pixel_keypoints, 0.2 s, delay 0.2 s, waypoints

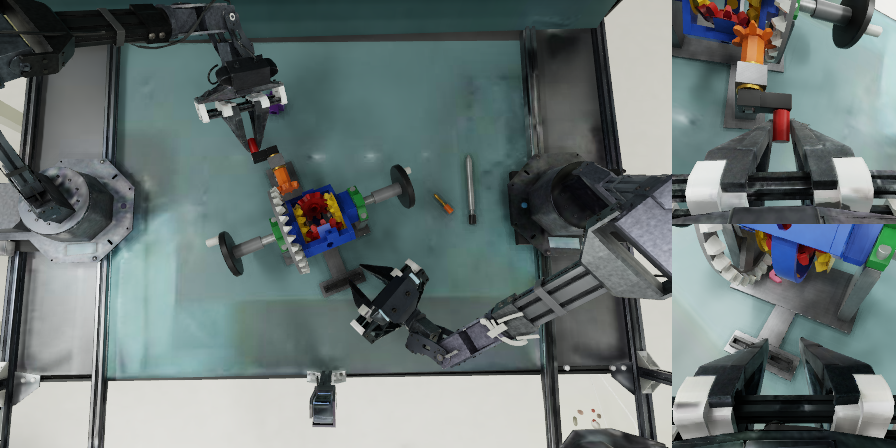R 45 96 733, -62 -46 64, 67 -73 14, 31. L -154 -146 734, 14 87 47, -88 33 -33, 13. Camera 797, 2 -16 -99

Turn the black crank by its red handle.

R572637500514594499535561500 L402268474412376479427370476
